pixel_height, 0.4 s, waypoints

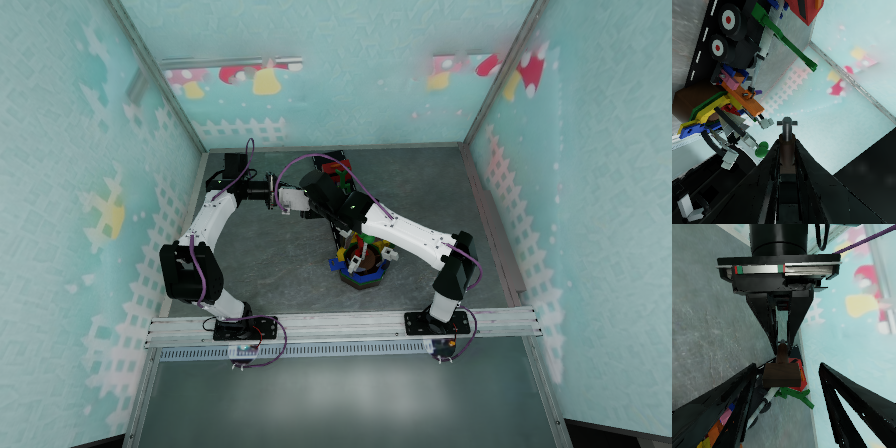R -101 675 472, -50 55 67, 11 -72 68, 63. L -129 707 501, 93 31 19, 10 -72 69, 14. Camera 953, -1 88 48, 100 1 0

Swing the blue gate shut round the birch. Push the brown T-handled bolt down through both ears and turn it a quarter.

R304194269498500499499 L297191246500500500486
